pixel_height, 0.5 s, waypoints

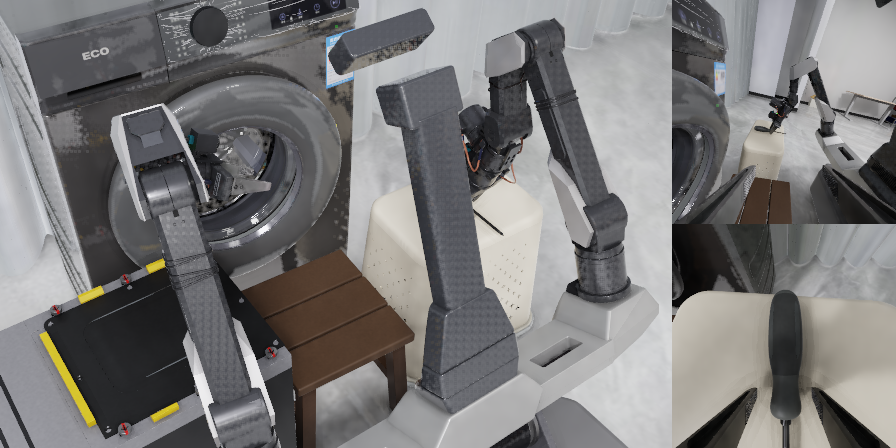R 265 1084 1254, -21 95 25, 79 1 62, 46. L -128 811 995, 84 38 38, 49 -24 -84, 58. Camera 1467, 0 67 74, 100 0 0

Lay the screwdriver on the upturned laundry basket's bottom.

R477181455501500501501 L255180656500500500499
